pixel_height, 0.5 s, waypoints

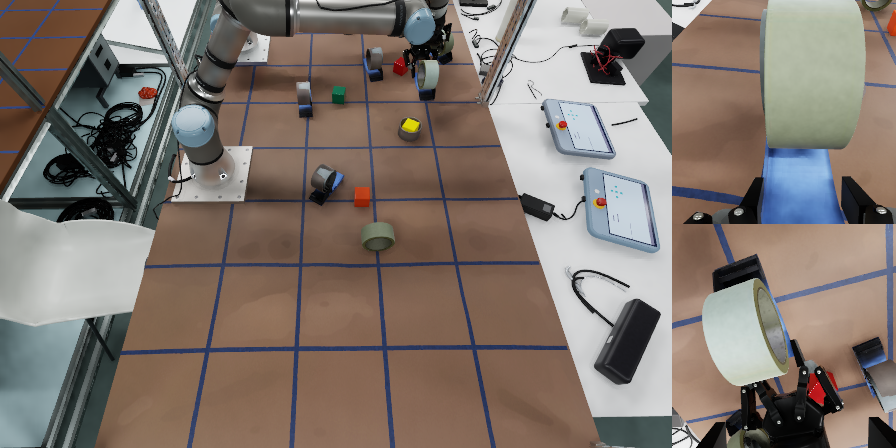R 297 728 1138, 8 91 42, -97 -2 24, 88. L 322 887 1181, 4 60 -80, -99 -7 -10, 54. Camera 989, -1 86 50, 100 1 0

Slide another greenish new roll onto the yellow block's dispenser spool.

R387027285529553505501 L421076102500500500459
